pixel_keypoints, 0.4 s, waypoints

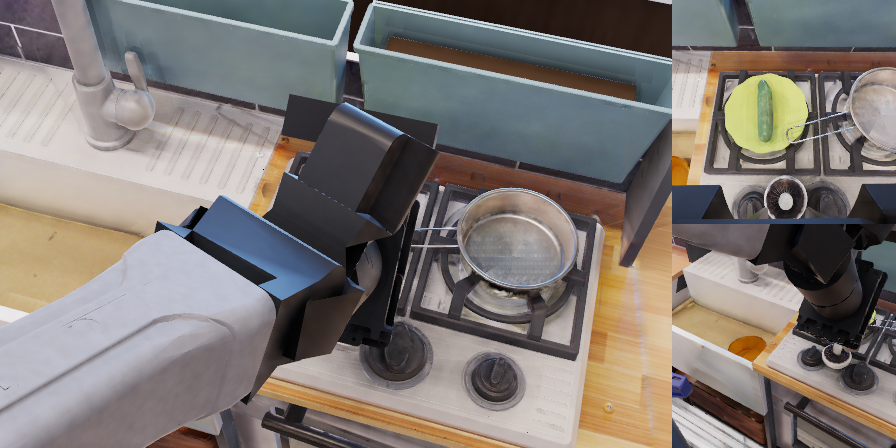R 7 63 618, 17 -6 98, 96 22 -15, 32. Camera 628, 0 -56 -83

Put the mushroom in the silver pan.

R481668533482613526541636528
